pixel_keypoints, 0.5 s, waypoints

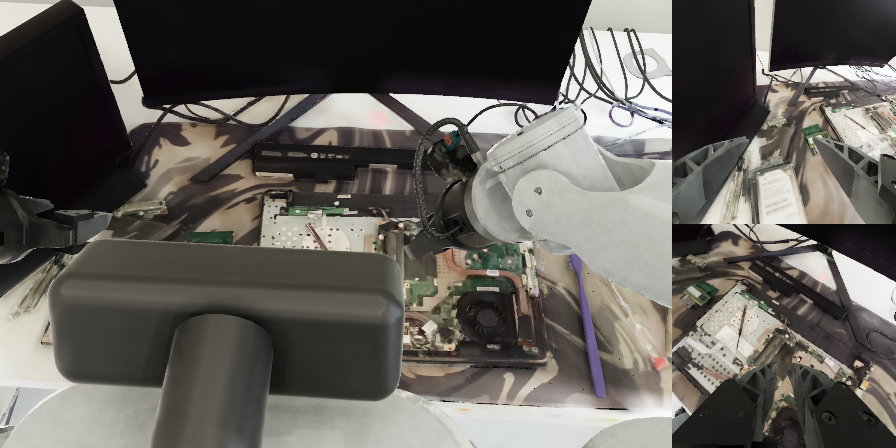R 112 11 816, -26 16 95, 83 -46 31, 16. L -289 -13 798, 37 -16 91, 92 18 -34, 79. Camera 778, 0 -55 -83

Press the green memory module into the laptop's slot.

R809524454720559459747532462 L253485539352516546275509534
